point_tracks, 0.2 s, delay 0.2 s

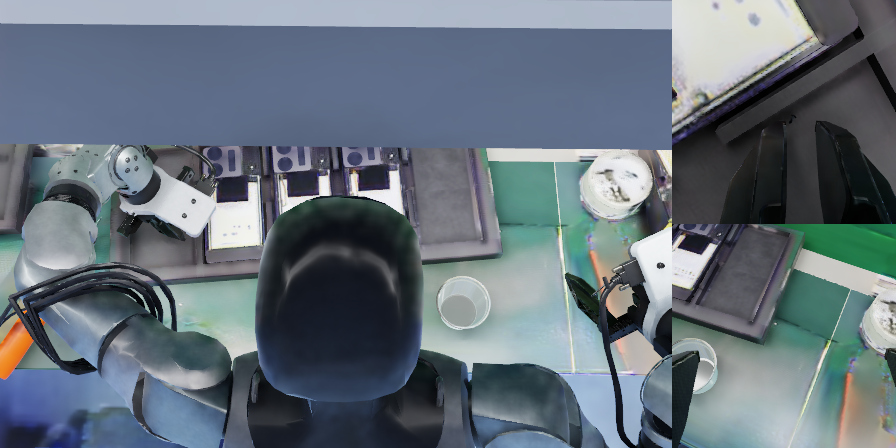R 283 42 864, -34 -48 81, 91 -38 16, 82. L -196 8 1073, 31 48 82, -49 82 -30, 12. Camera 1044, 0 -34 -94
0: (688.7, 332.4, 0.767)
1: (567.1, 283.5, 0.856)
2: (652.0, 245.8, 0.872)
10: (136.2, 180.8, 0.975)
11: (176.2, 240.6, 1.068)
12: (189.9, 219.8, 1.078)

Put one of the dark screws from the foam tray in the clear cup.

0: (688.6, 332.4, 0.767)
1: (567.1, 283.5, 0.856)
2: (652.0, 245.8, 0.872)
10: (137.0, 182.6, 0.979)
11: (176.8, 241.9, 1.073)
12: (190.7, 220.8, 1.082)
